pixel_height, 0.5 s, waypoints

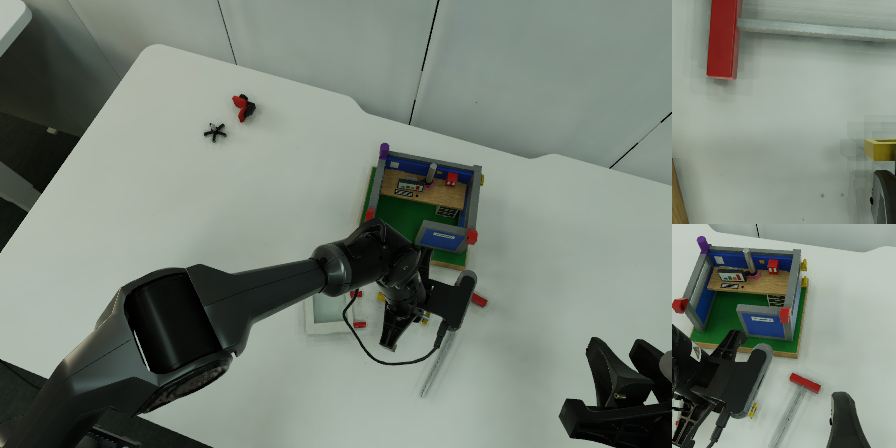R 253 399 46, 0 64 77, 100 5 -5, 34. L 125 697 147, 30 94 -13, -43 2 -90, 6. Camera 733, 0 92 40, 100 0 0

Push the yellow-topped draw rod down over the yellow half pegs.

R622355333500500500501 L354260094535461536494
